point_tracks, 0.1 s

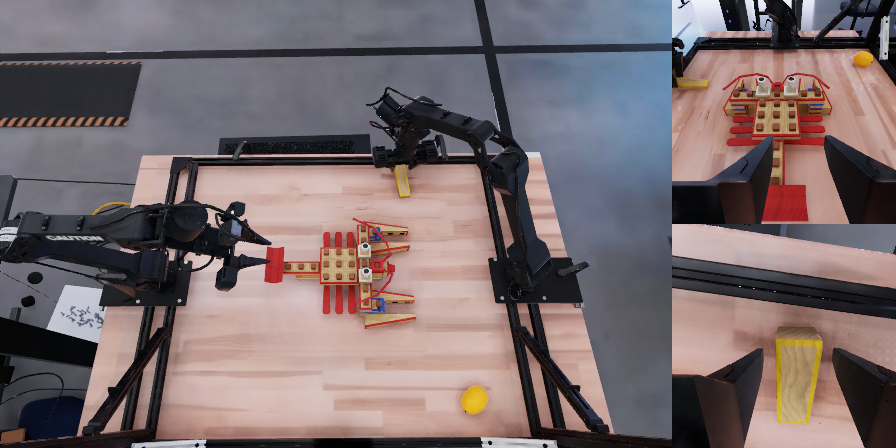R 191 -164 1163, 0 42 91, 99 -12 6, 48. L -151 60 838, 86 22 45, 0 90 -43, 36. Camera 1024, 0 -42 -91
0: (407.9, 143.5, 1.055)
1: (389.7, 169.6, 1.161)
2: (412.3, 167.0, 1.165)
10: (207.4, 241.0, 0.783)
11: (263.7, 265.0, 0.826)
12: (265.8, 240.1, 0.850)

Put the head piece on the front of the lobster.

0: (407.7, 144.5, 1.059)
1: (389.4, 170.5, 1.166)
2: (412.2, 167.9, 1.170)
10: (207.4, 241.0, 0.783)
11: (263.7, 265.1, 0.826)
12: (265.8, 240.0, 0.850)
